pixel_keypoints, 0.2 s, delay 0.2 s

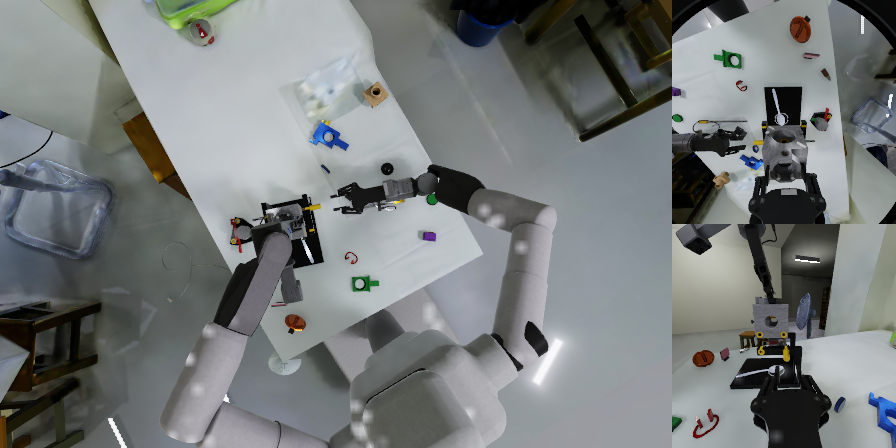R 2 -60 1207, -98 20 -1, -20 -98 6, 28. L -129 -1 1076, -4 -18 98, -98 21 0, 56. Camera 1318, -1 -5 -100

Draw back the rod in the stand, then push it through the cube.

R542455500502479500499458500 L445513499442500499455496499
